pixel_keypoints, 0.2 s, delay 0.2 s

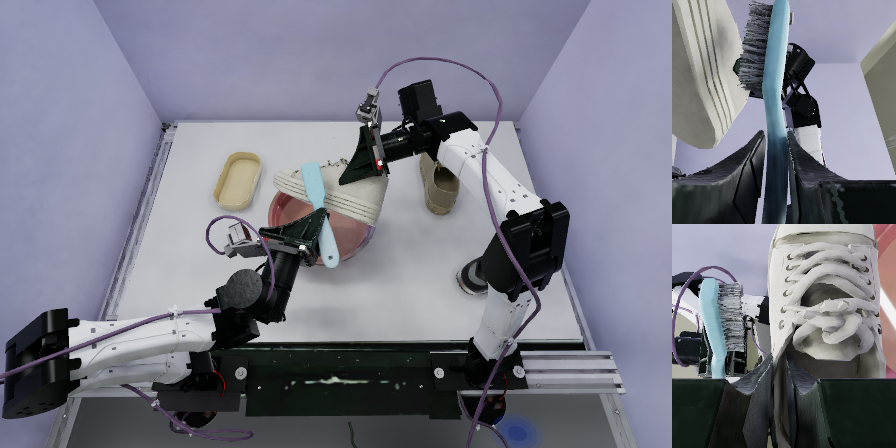R 17 -93 718, -95 24 19, 23 16 96, 7. L -30 -15 638, 27 -90 35, -15 -40 -91, 16. Camera 849, 0 -50 -86

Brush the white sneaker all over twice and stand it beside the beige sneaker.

R567409499508430504510435495 L471585551490494568491501544
